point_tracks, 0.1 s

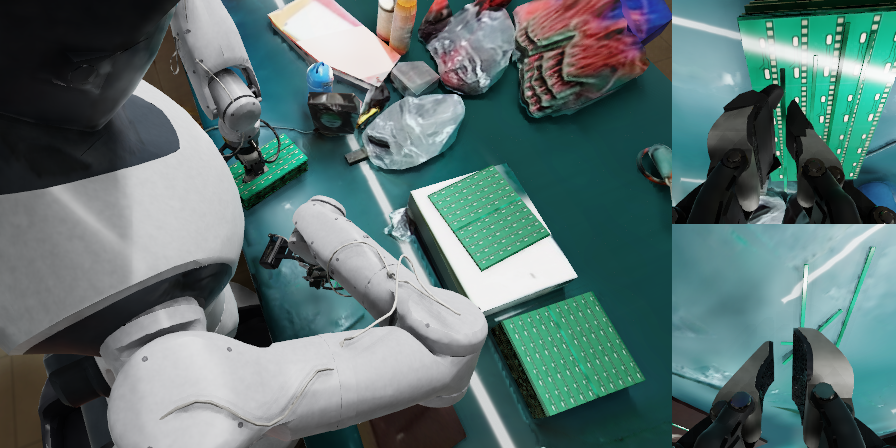R -29 120 982, 0 46 89, 34 -84 43, 11. L -193 -118 1032, 0 46 89, -60 -71 37, 2. Camera 968, 0 -46 -89
0: (321.6, 256.7, 0.875)
1: (320.7, 283.9, 0.975)
2: (325.5, 271.7, 0.988)
10: (244.5, 142.0, 0.925)
11: (251.5, 170.8, 1.036)
12: (256.4, 177.0, 1.028)

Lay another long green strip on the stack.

0: (319.3, 253.5, 0.882)
1: (318.6, 280.7, 0.982)
2: (323.4, 268.6, 0.995)
10: (243.8, 143.0, 0.934)
11: (251.2, 171.6, 1.045)
12: (255.8, 177.1, 1.037)
